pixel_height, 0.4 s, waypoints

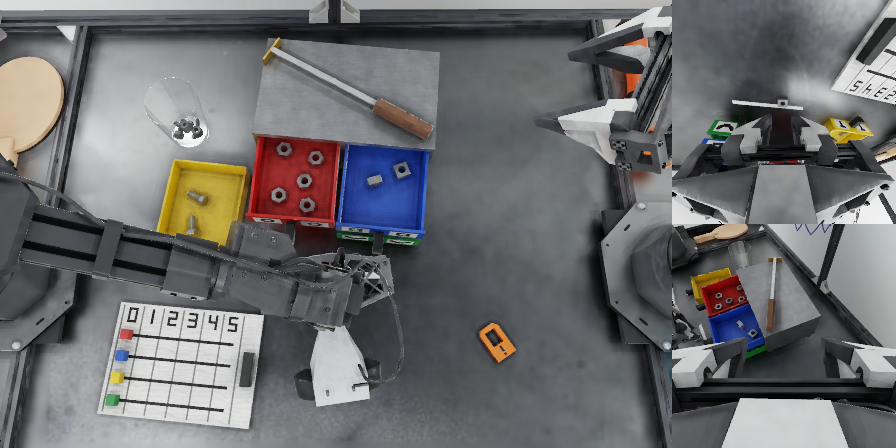R 220 423 267, -68 62 40, 50 -1 87, 76. L -22 644 116, -5 97 25, -99 -1 -15, 31. Camera 688, -1 96 29, 100 1 0

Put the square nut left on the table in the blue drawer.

R564086265500500500500 L323287014501500500501
